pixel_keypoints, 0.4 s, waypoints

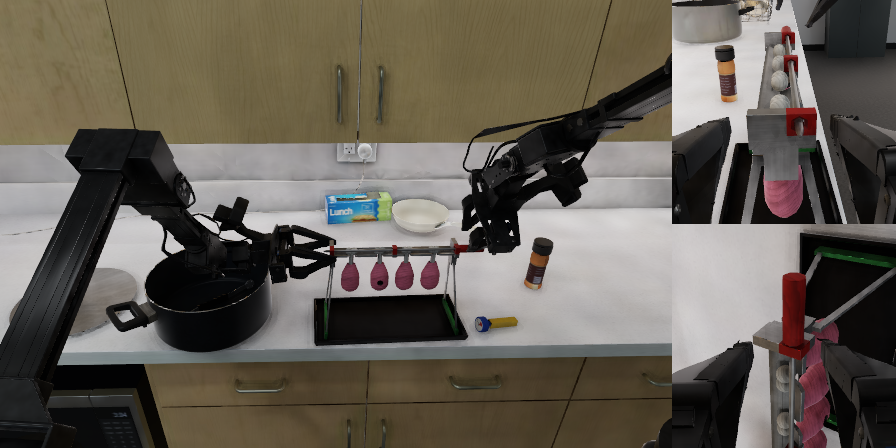R 241 24 757, -4 54 84, 5 84 -53, 39. L -12 48 786, 99 -11 -2, 3 47 -88, 58. Camera 591, 0 -88 -47

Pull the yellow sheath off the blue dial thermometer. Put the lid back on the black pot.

R683449510655494506669538496 L400547498464555505463524512
